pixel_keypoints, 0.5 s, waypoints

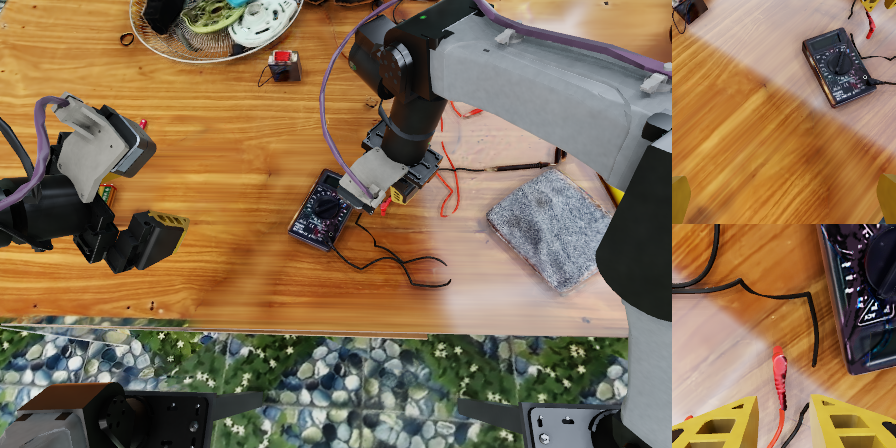R 78 -52 563, -10 52 85, -76 -59 27, 21. L -205 -34 432, 51 -18 84, 67 69 -26, 93. Camera 572, -4 -38 -93

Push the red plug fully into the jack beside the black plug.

R559395511563472525540447526 L194479500
